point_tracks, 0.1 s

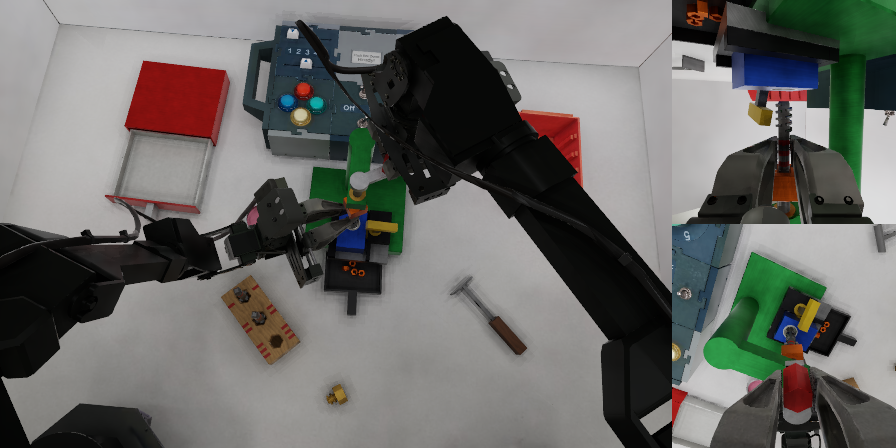R 67 -73 568, -1 29 96, 34 90 -27, 18. L 19 -13 699, 89 -26 37, -37 -89 27, 10. Camera 774, 1 -29 -96
0: (407.8, 110.9, 0.453)
1: (386.4, 149.4, 0.573)
2: (398.3, 176.8, 0.563)
10: (271.5, 237.5, 0.654)
11: (344.9, 206.0, 0.703)
12: (352.7, 224.2, 0.694)

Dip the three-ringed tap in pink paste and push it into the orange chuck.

0: (408.3, 110.0, 0.456)
1: (389.2, 155.2, 0.573)
2: (395.6, 169.6, 0.568)
10: (271.9, 238.0, 0.656)
11: (346.1, 209.7, 0.704)
12: (351.3, 221.7, 0.698)
